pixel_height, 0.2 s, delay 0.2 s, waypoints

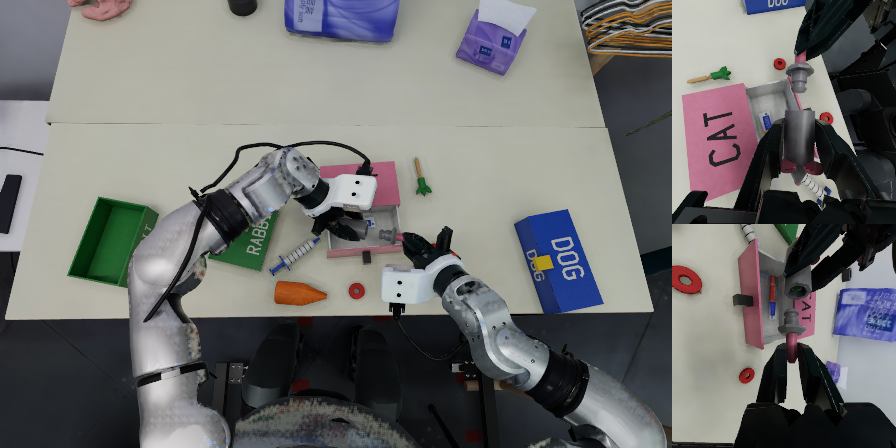R 135 573 136, -33 67 67, -5 -72 69, 11. L 53 586 160, 63 72 -29, -23 -18 -96, 30. Camera 691, 3 96 27, 100 -3 0

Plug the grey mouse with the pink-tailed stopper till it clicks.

R402237126504497499489 L356228106500500500470
